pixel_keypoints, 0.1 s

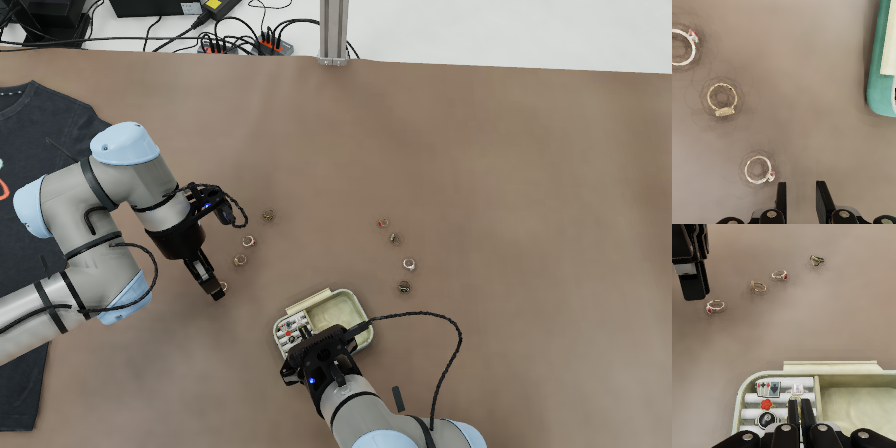R -52 188 776, -35 -29 89, 88 -42 21, 6. L -216 116 814, 25 73 64, 52 46 -73, 23. Camera 844, 3 -40 -92

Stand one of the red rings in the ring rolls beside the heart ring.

R494725505464669505476660503 L349526500383606503376588498
